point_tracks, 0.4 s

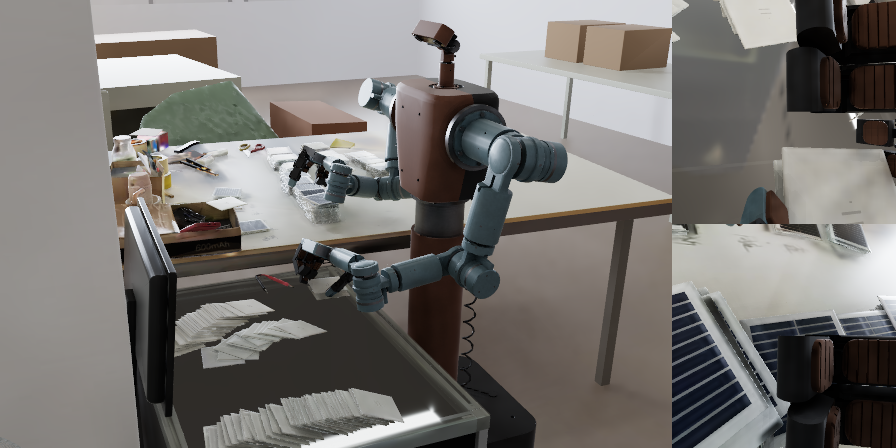R -116 -135 2356, -53 84 13, -16 5 -99, 145, tips -79 -43 124, -125 -204 91, -100 -217 86, -14 -81 62, 5 -92 53. L -44 164 1920, -27 96 10, -69 -27 67, 78, tips -69 66 112, -97 172 112, -61 156 113, -12 83 61, 8 92 53. Camera 838, 0 -94 -34
0: (319.5, 149.9, 2.341)
1: (304.8, 181.9, 2.437)
2: (294.1, 181.5, 2.275)
3: (-0.079, -0.043, 0.124)
4: (-0.125, -0.204, 0.091)
5: (-0.100, -0.217, 0.086)
6: (-0.014, -0.081, 0.062)
7: (0.005, -0.092, 0.053)
10: (331.7, 243.1, 1.908)
11: (306.7, 281.0, 1.953)
12: (332.1, 293.2, 1.887)
13: (-0.069, 0.066, 0.112)
14: (-0.097, 0.172, 0.112)
15: (-0.061, 0.156, 0.113)
16: (-0.012, 0.083, 0.061)
17: (0.008, 0.092, 0.053)

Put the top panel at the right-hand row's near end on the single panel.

0: (319.6, 149.9, 2.341)
1: (304.8, 182.0, 2.437)
2: (294.1, 181.5, 2.275)
5: (-0.101, -0.217, 0.086)
10: (331.0, 244.5, 1.908)
11: (306.3, 282.6, 1.951)
12: (330.9, 294.4, 1.888)
13: (-0.069, 0.067, 0.111)
